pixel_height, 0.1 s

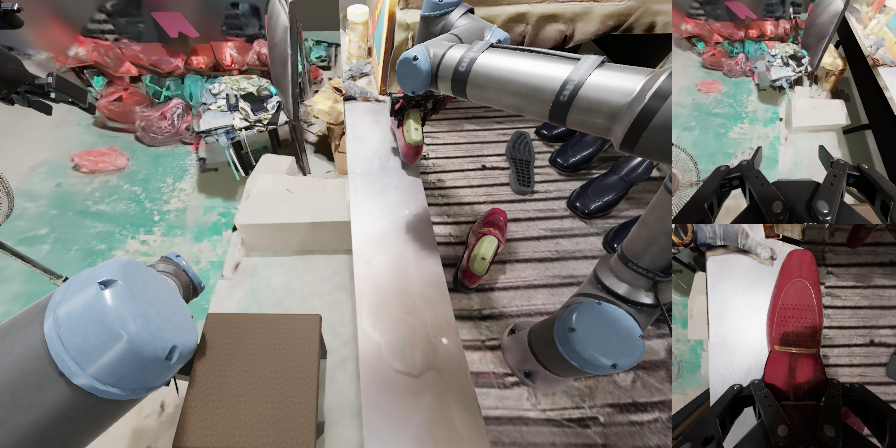R 204 538 700, -1 100 7, 100 0 5, 71. L -534 338 502, 1 88 47, 100 0 -3, 87. Camera 752, -2 83 55, 100 2 0

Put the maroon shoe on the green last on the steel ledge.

R383128205500502500460
